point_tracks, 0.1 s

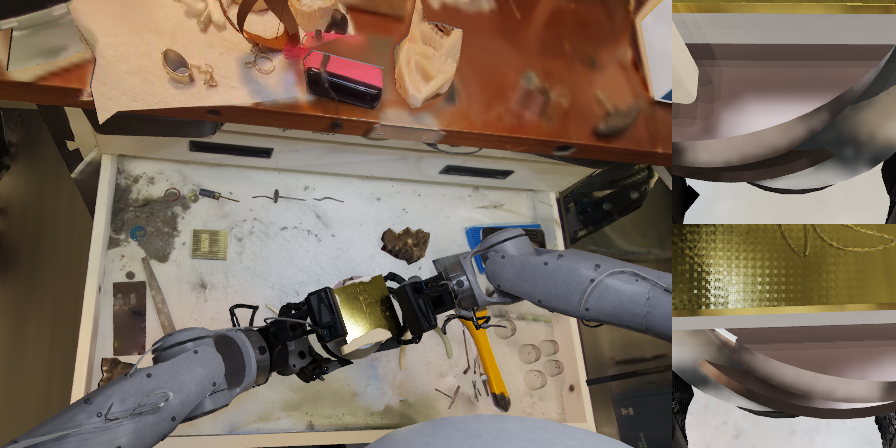R 38 153 861, -92 37 11, -34 -91 24, 83. L -1 165 847, 72 -8 69, 34 91 -25, 84. Camera 854, 24 -32 -92
0: (434.2, 295.6, 0.848)
1: (372.8, 356.0, 0.848)
2: (349.3, 292.1, 0.873)
10: (272.4, 351.6, 0.764)
11: (347.4, 365.8, 0.834)
12: (323.8, 300.3, 0.860)

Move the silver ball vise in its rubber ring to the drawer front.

0: (429.2, 294.4, 0.831)
1: (361.5, 343.6, 0.830)
2: (346.4, 302.0, 0.845)
10: (282.1, 347.6, 0.753)
11: (355.1, 348.6, 0.824)
12: (340.0, 307.1, 0.840)
